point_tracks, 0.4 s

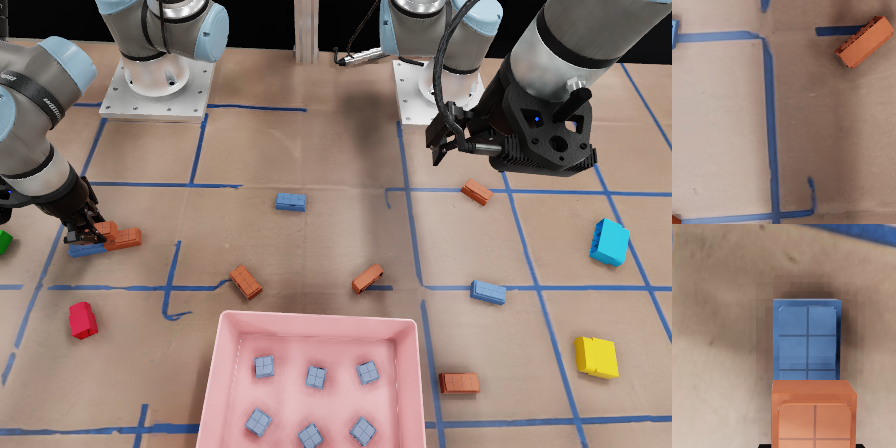R -452 14 723, -6 49 87, -26 -85 46, 32. L 178 -83 521, -12 36 93, -99 -8 -10, 88. Camera 714, 6 -49 -87
0: (63.6, 196.3, 0.619)
1: (98.3, 243.3, 0.711)
2: (99.2, 219.9, 0.735)
10: (514.6, 107.9, 0.409)
11: (428.0, 160.1, 0.515)
12: (503.2, 167.5, 0.526)

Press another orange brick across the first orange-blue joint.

0: (66.1, 197.8, 0.625)
1: (100.5, 237.0, 0.724)
2: (100.8, 227.9, 0.734)
10: (514.6, 107.8, 0.409)
11: (428.0, 160.1, 0.515)
12: (503.2, 167.5, 0.526)
